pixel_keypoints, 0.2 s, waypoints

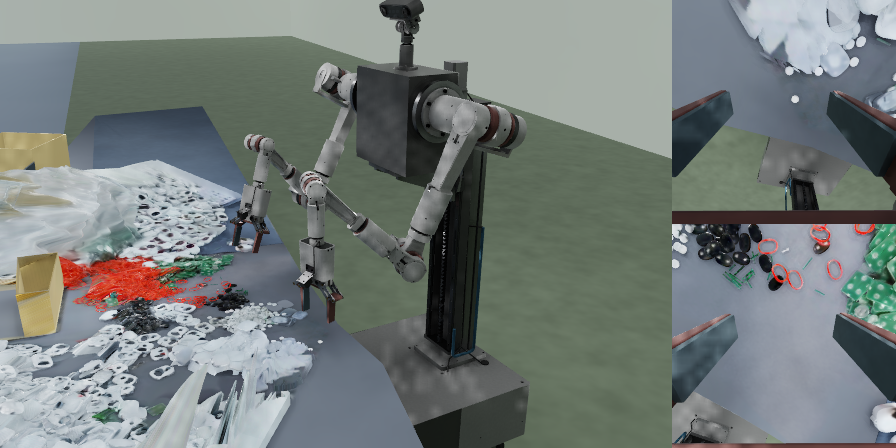R -273 76 2062, -22 97 8, -76 -23 61, 78. L -43 222 1665, 1 94 35, -71 -24 66, 78. Base. Camera 872, 0 -94 -34

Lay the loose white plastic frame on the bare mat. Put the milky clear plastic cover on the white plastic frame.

R418480500 L481569500469627500496647500 B509496503
